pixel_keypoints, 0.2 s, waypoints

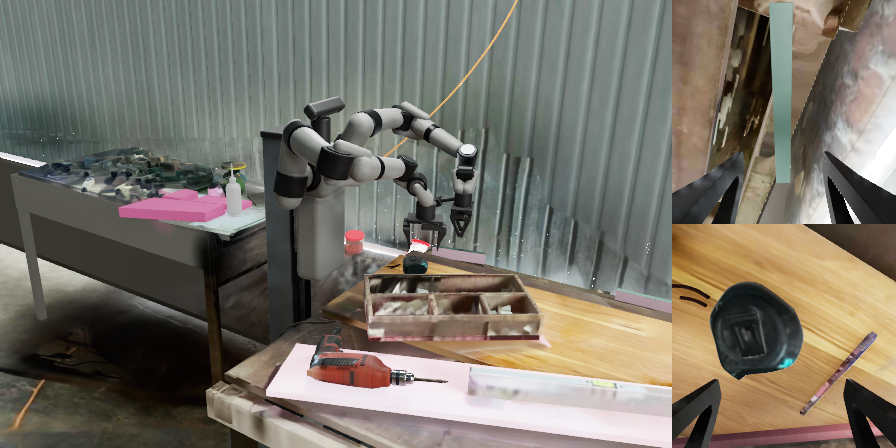R 257 64 1885, -1 93 36, 99 5 -11, 77. L 412 23 2118, 1 94 34, 29 -33 90, 50. Base. Camera 827, 0 -94 -34

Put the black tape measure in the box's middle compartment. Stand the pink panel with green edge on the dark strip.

R583469508562527503599526511 L626461501625506503623518499 B500500500
